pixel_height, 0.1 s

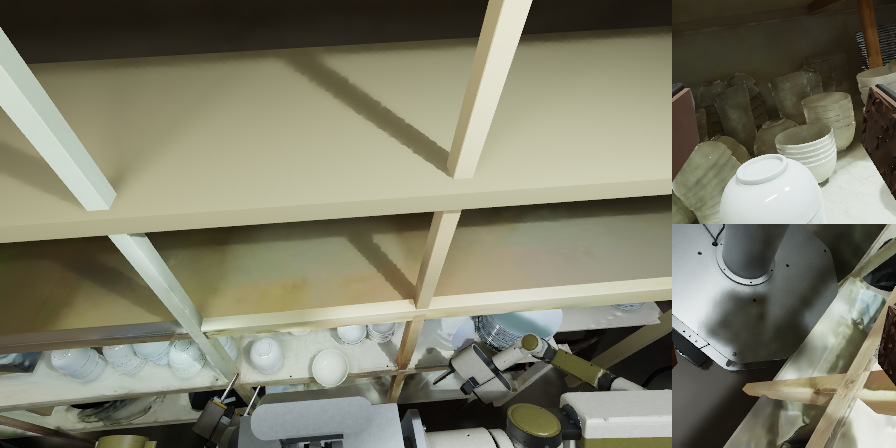R 311 1132 287, -64 74 -22, -62 -32 71, 84. L -306 1094 309, 43 -20 88, 89 23 -39, 69. Camera 1289, -2 75 66, 100 3 0

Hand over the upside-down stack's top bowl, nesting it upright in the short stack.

R444394147499502499500 L250382193498492496498
